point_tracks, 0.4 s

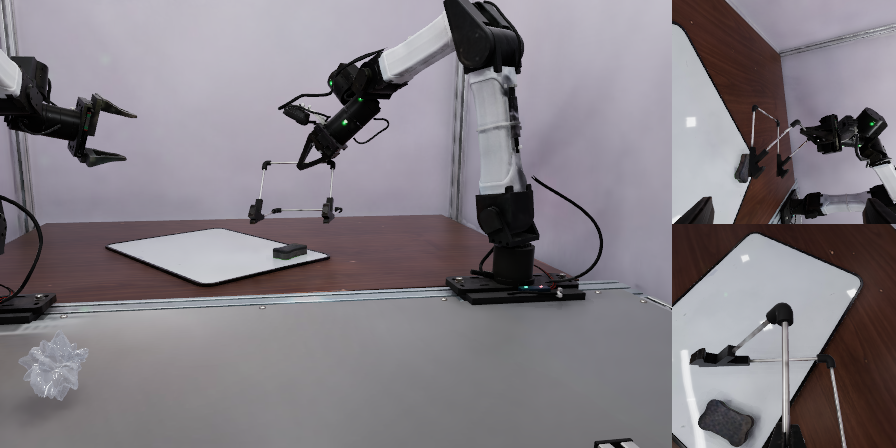R -69 -126 1156, -73 64 26, 20 -16 97, 4. L -412 -171 1075, 78 11 62, 32 -92 -23, 82. Camera 270, 0 -98 -18
0: (345.2, 124.8, 1.125)
1: (301.8, 164.2, 1.144)
2: (304.7, 163.6, 1.167)
10: (56.7, 122.4, 1.001)
11: (130.1, 110.8, 1.063)
12: (118.1, 161.1, 1.087)

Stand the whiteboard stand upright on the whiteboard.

0: (314.4, 118.4, 1.132)
1: (269.8, 156.6, 1.136)
2: (271.1, 156.1, 1.156)
10: (56.7, 122.4, 1.001)
11: (130.1, 110.6, 1.063)
12: (118.1, 161.3, 1.087)
